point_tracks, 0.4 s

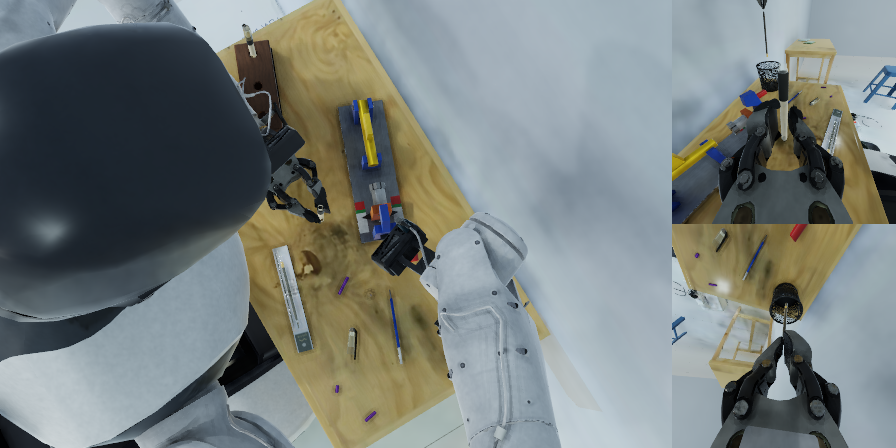R 177 98 1124, 11 21 97, 62 -78 10, 1. L -24 -16 1263, 71 69 -11, -70 70 -11, 10. Camera 1359, 0 -16 -99
0: (472.1, 284.2, 1.007)
1: (462.8, 302.7, 1.123)
2: (472.1, 290.5, 1.125)
10: (264.2, 158.7, 1.276)
11: (312.9, 220.2, 1.261)
12: (327.1, 206.1, 1.265)

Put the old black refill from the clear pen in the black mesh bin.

0: (476.5, 288.1, 1.012)
1: (466.1, 306.0, 1.127)
2: (475.2, 294.5, 1.129)
10: (264.1, 158.6, 1.276)
11: (315.3, 217.7, 1.262)
12: (324.7, 208.4, 1.264)
